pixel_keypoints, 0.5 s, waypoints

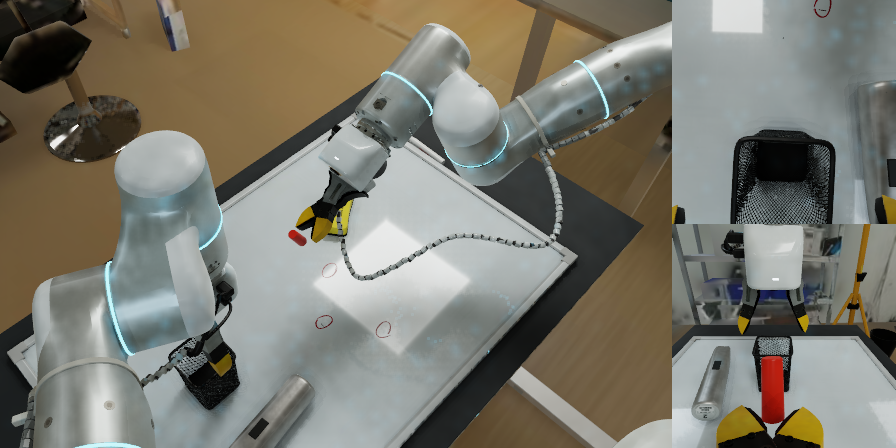R -53 22 1014, -62 78 -6, -73 -54 42, 16. L -213 192 959, 0 61 79, 70 56 -43, 102. Camera 1018, 0 -61 -79

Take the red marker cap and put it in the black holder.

R512434500472524503463514497 L383591520451644528402570531
